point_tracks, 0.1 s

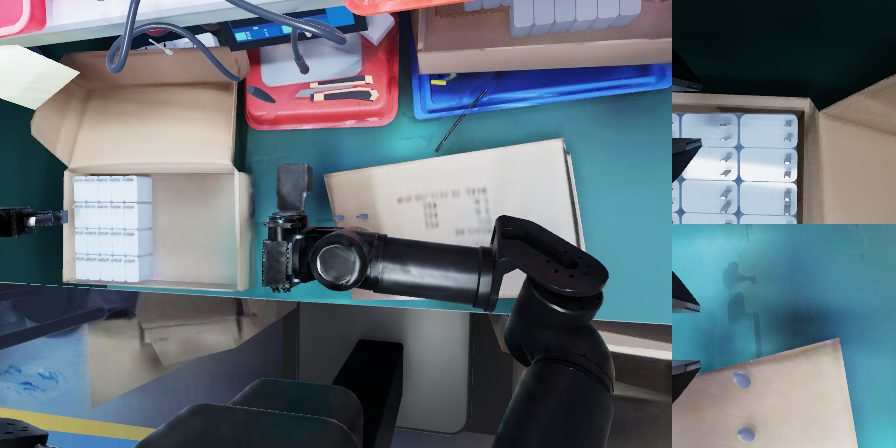R -36 31 820, 19 -3 98, 98 3 -19, 37. L -600 -14 954, 26 -10 96, 97 2 -26, 36. Camera 902, -24 5 -97
0: (298.2, 246.3, 0.702)
1: (301.2, 240.4, 0.825)
2: (331.4, 241.6, 0.814)
10: (-1.1, 222.8, 0.839)
11: (64.9, 217.4, 0.947)
12: (43.6, 217.0, 0.962)

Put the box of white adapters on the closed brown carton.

0: (275.4, 246.8, 0.714)
1: (284.8, 240.1, 0.837)
2: (313.4, 240.5, 0.824)
10: (-0.7, 218.5, 0.843)
11: (64.2, 216.6, 0.953)
12: (42.8, 215.4, 0.966)
